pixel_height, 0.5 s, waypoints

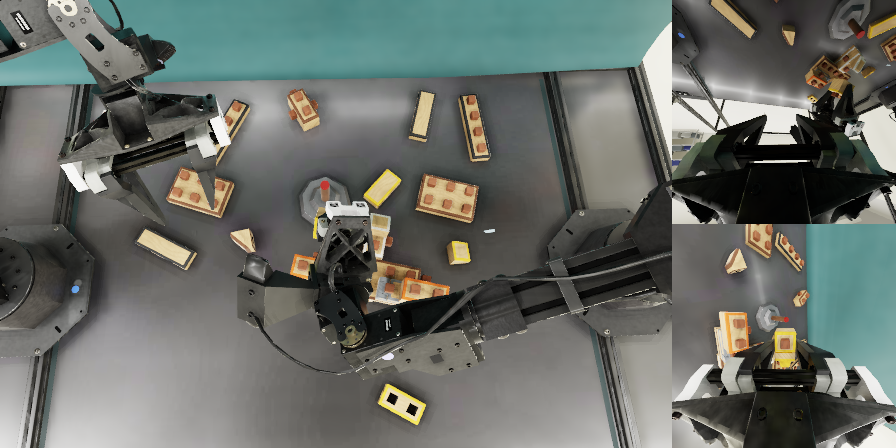R 1 552 166, -15 64 75, 10 -75 66, 30. L -163 451 164, 19 86 -48, 94 -2 33, 50. Camera 704, 1 96 29, 100 -1 0

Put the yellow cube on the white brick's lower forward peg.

R360238147470560552470 L183204252500502500500
